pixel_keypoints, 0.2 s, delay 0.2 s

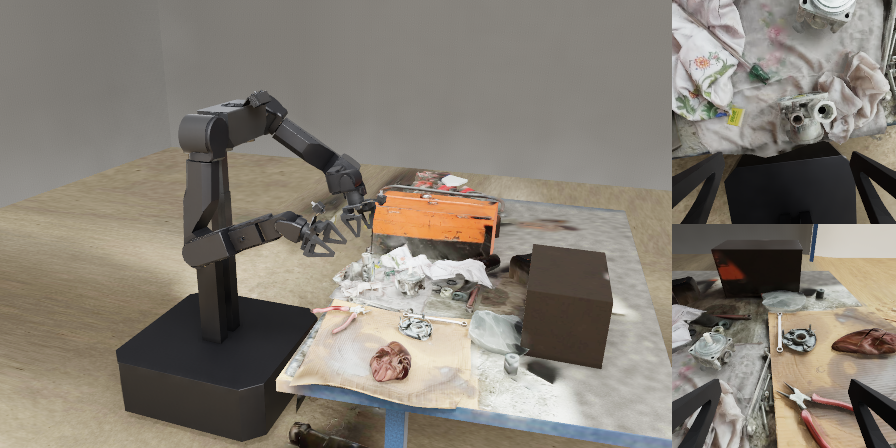R 3 66 1713, 89 41 -21, -35 32 -88, 99. L 90 18 1949, 25 95 17, -43 26 -86, 99. Camera 855, 0 -94 -34

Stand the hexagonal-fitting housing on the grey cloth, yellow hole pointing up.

R465509500 L524466487525527492535510494
